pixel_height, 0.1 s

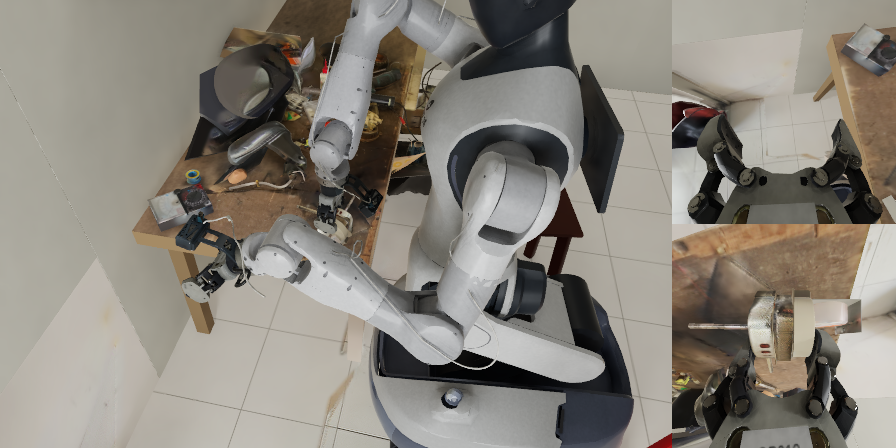R -10 956 929, 0 100 0, -40 0 -92, 70. L -281 844 676, -78 57 24, 30 1 95, 126. Camera 1008, 0 72 69, 100 0 0

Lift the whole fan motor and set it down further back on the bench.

R332220057500500500459
